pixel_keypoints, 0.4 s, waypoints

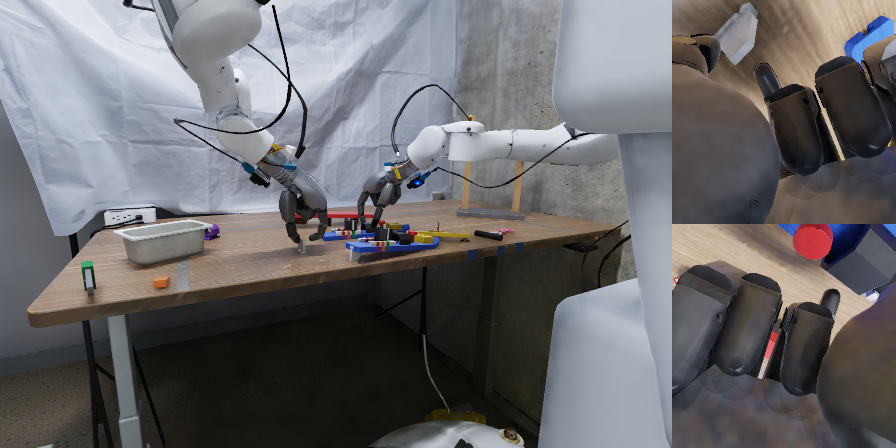R 96 -5 978, 0 98 20, 32 19 -93, 55, tips -76 -133 221, -75 -199 222, -31 -144 124, -10 -148 122, 4 -150 111. L -73 32 813, -18 91 38, 74 -13 66, 28, tips -51 142 226, -49 180 226, -23 143 133, -3 147 129, 11 154 117. Camera 228, 0 -98 -20

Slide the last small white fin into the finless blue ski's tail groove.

R535440508529501511541509504t500499500i500501500 L475457507477527509458533504t500501500m500500500
